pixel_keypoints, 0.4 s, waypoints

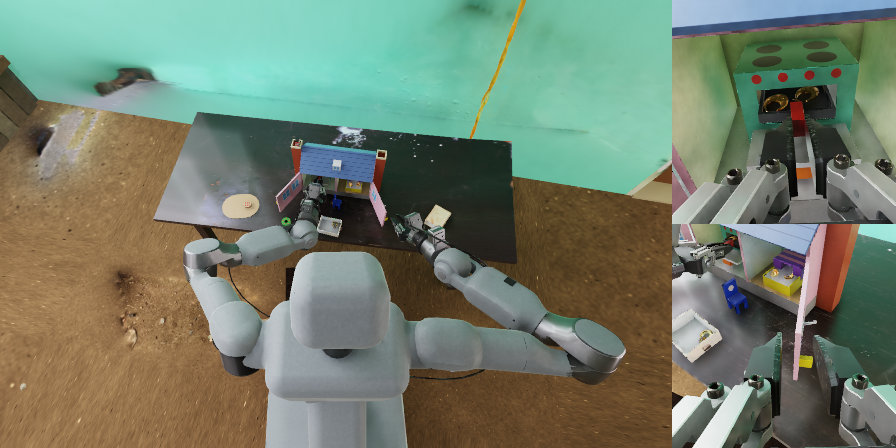R 201 -22 1238, -38 -45 81, 90 -39 21, 23. L -66 -183 1459, 15 -73 67, 99 14 -7, 8. Camera 1274, 1 -47 -88

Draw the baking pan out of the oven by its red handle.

R578516500551495499565487501 L475482479483451481479450480
